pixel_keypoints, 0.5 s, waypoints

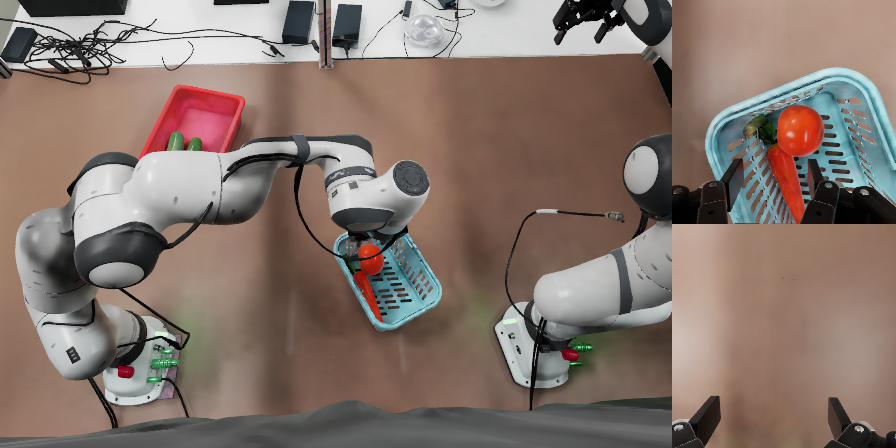R 553 -419 971, 2 44 90, 100 -7 1, 88. L 85 42 1048, -12 35 93, 99 -6 15, 57. Camera 1182, 1 -40 -92

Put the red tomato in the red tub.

L558506491561529493528533491
